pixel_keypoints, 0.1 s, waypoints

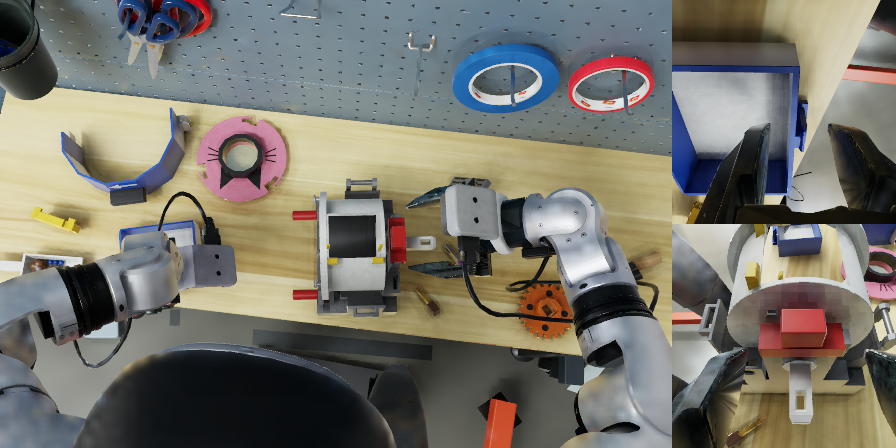R 92 14 681, -84 13 53, -1 -97 22, 67. L -218 80 779, -16 26 95, 14 96 -23, 35. Camera 811, 0 -23 -97

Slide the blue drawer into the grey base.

R691495492586577492582459494 L320567506332625505329559506
